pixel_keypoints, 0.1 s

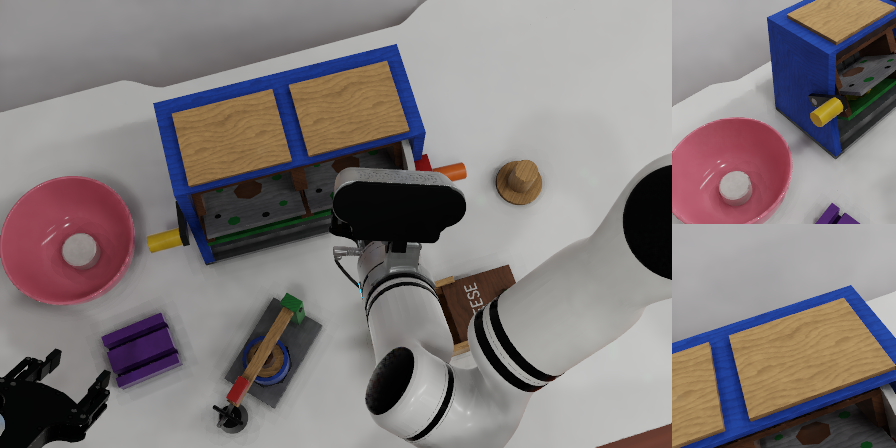R 35 -26 825, -8 -44 89, 99 5 12, 39. L -245 141 769, 26 -38 89, 92 37 -11, 47. Camera 947, 0 -29 -96

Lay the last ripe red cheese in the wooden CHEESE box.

R557546480527473492571493489 L162843500271742500211704500
